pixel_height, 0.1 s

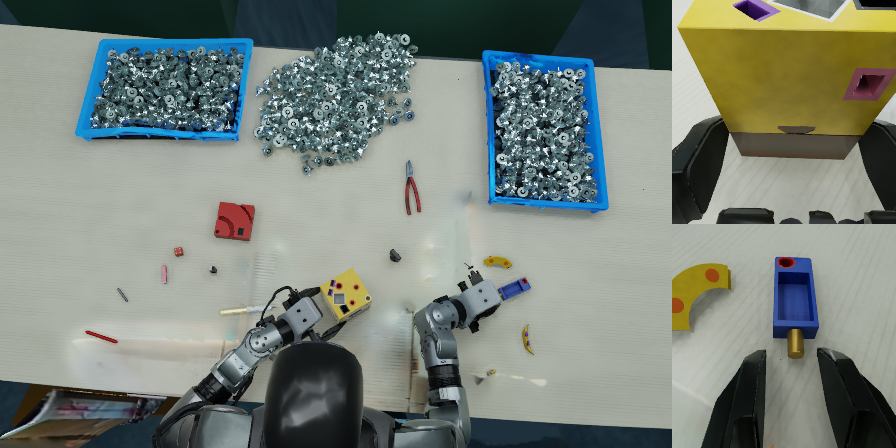R 324 1149 219, 80 50 34, 40 -1 -91, 28. L 0 1123 195, 78 41 48, 52 1 -85, 72. Camera 1158, 1 95 31, 100 -1 0

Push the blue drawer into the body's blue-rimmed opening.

R495298007500501500499 L332309034500500500459
